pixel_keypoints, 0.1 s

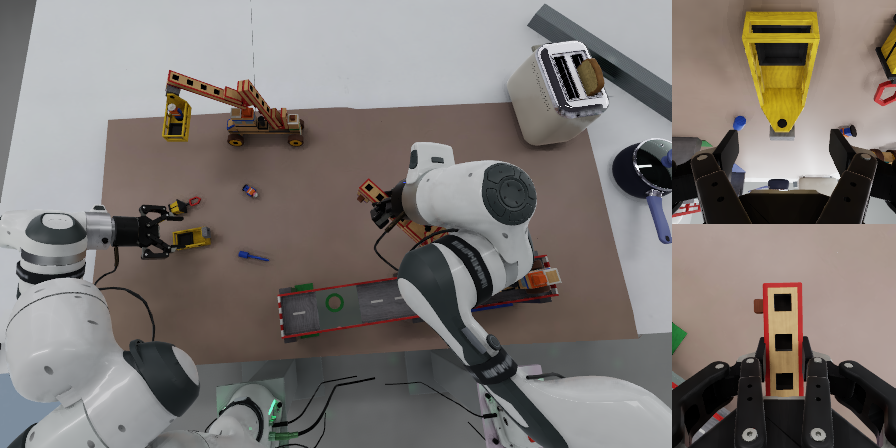R 102 -49 672, -27 -4 96, 71 -69 17, 32. L -428 24 864, 69 4 72, -18 -96 23, 78. Camera 934, 1 -23 -97

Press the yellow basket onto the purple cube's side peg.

R575458469544466478551457471 L298512496347487497349541495
